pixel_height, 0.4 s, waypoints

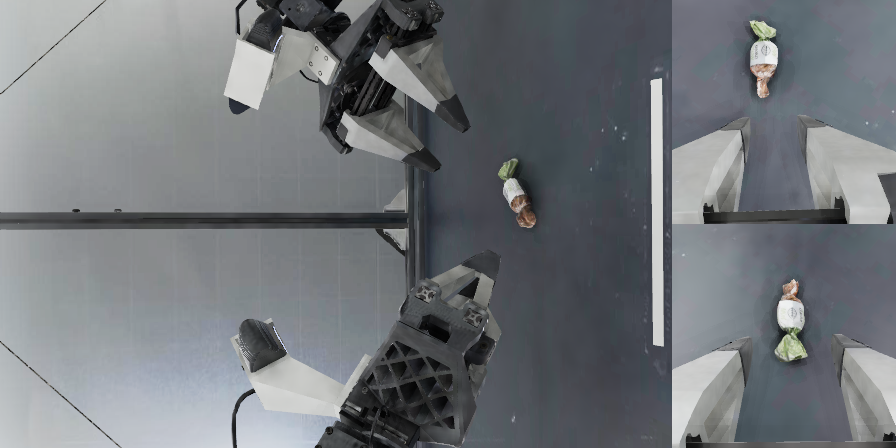R -484 169 30, 44 58 -69, -73 -22 -64, 42. L -406 177 -79, -43 61 66, 74 -18 65, 27. Camera 232, -98 17 -8, 17 99 0

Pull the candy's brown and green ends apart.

R429149070499500503499 L476280061502498500499
